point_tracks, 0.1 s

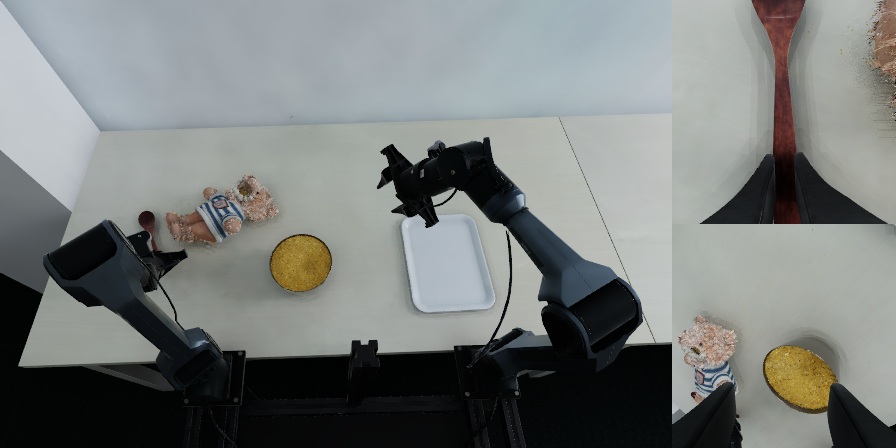R 109 -55 770, -37 20 91, 52 86 2, 49. L -458 90 1000, -28 -15 95, 91 -37 20, 14. Camera 931, -1 -49 -87
0: (426.0, 177.4, 0.661)
1: (382.0, 181.4, 0.770)
2: (400.1, 211.3, 0.771)
10: (148.7, 271.5, 0.886)
11: (163.7, 256.5, 1.003)
12: (150.6, 261.6, 0.996)

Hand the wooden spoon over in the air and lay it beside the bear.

0: (425.9, 177.5, 0.662)
1: (381.9, 181.3, 0.770)
2: (400.1, 211.5, 0.771)
10: (150.9, 274.2, 0.889)
11: (163.1, 260.3, 1.005)
12: (155.3, 263.4, 1.001)
